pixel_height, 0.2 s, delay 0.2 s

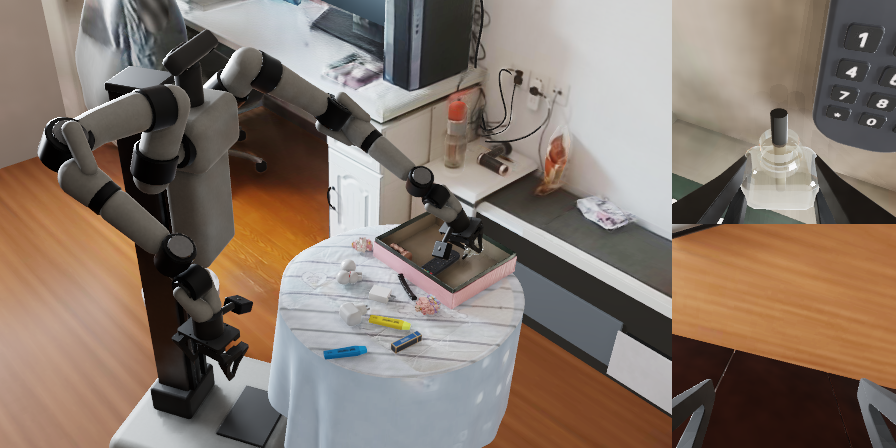R -238 1070 1084, -1 100 0, 84 1 -54, 89. L 361 1211 1660, 48 87 10, -67 29 68, 38. Camera 1249, 0 56 83, 100 0 0

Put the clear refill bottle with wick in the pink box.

R212365179500500500500 L472251030500502500516
